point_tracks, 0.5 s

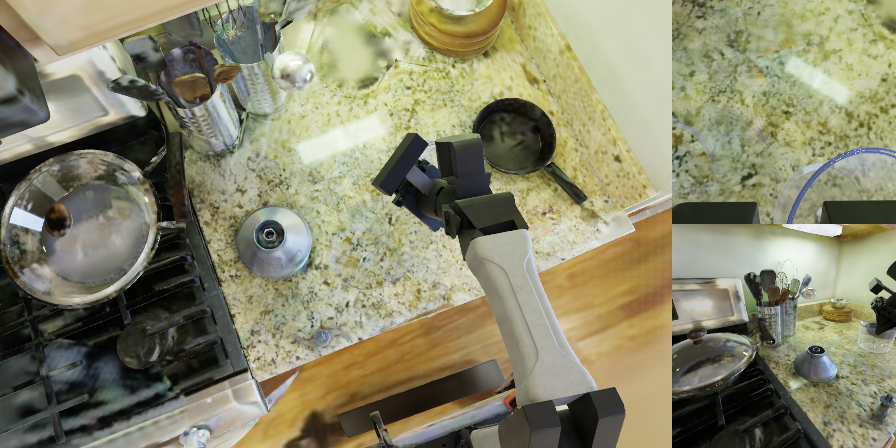R 146 -33 833, -34 -20 92, 59 -81 5, 5. Camera 903, 0 -23 -97
0: (463.4, 217.7, 0.723)
1: (417.9, 210.7, 0.833)
2: (426.6, 198.6, 0.834)

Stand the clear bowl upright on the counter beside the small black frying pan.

0: (462.3, 215.2, 0.734)
1: (417.2, 204.3, 0.842)
2: (423.8, 194.6, 0.842)
